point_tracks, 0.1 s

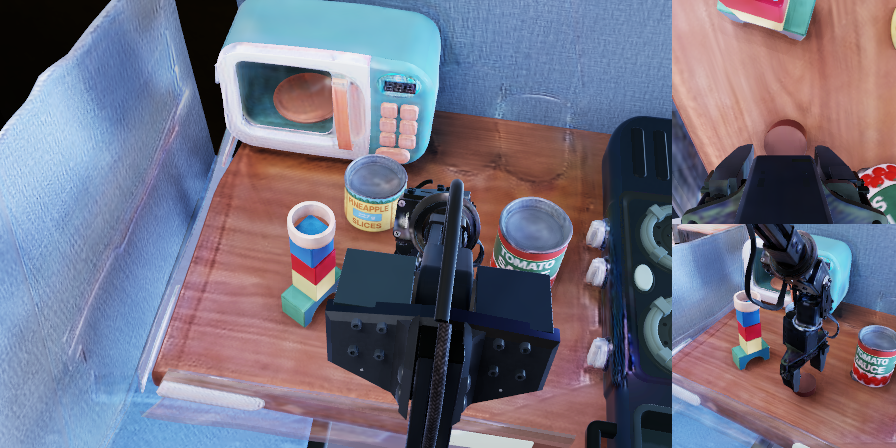R 86 84 798, 0 60 80, 42 -73 54, 55. Camera 730, 0 -60 -80
0: (440.7, 238.9, 0.701)
1: (413.2, 345.3, 0.778)
2: (442.2, 282.7, 0.818)

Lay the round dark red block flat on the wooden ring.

0: (440.9, 247.2, 0.711)
1: (412.6, 351.5, 0.787)
2: (442.1, 288.4, 0.828)
